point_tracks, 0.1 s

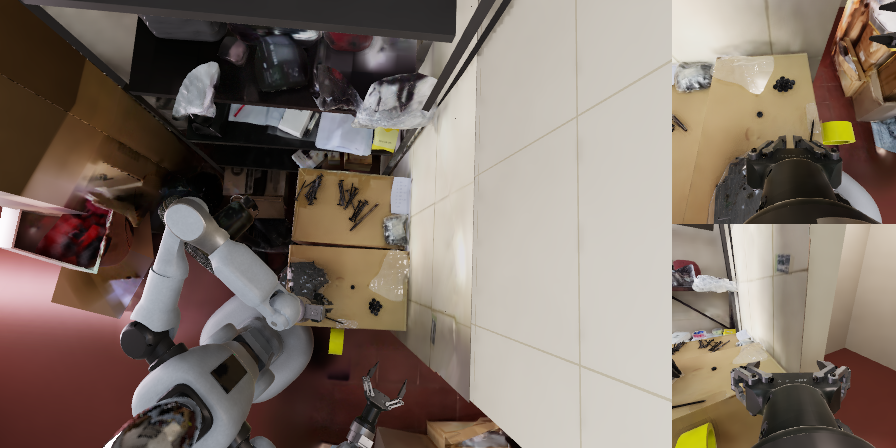R 183 469 1190, 52 -77 38, 84 54 -6, 102. L -14 286 1280, 45 16 88, -11 99 -13, 13. Camera 1415, 0 -12 -99
0: (375.1, 405.2, 1.144)
1: (377.0, 359.1, 1.193)
2: (409.1, 380.4, 1.186)
10: (314.5, 307.6, 1.175)
11: (331.5, 311.3, 1.278)
12: (332.5, 301.6, 1.282)

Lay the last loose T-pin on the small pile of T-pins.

10: (313.9, 313.9, 1.179)
11: (330.0, 318.1, 1.283)
12: (331.9, 308.5, 1.286)
